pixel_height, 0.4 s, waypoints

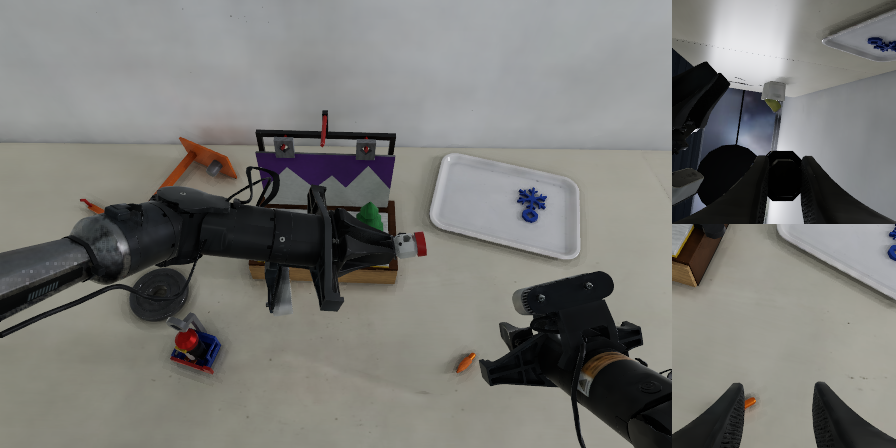R 226 479 188, -8 75 65, 97 -9 22, 37. L 50 416 261, 94 34 8, -12 11 99, 18. Camera 628, 0 81 58, 100 0 0

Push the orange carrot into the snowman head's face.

R506350110462538515499 L379249212500500500494
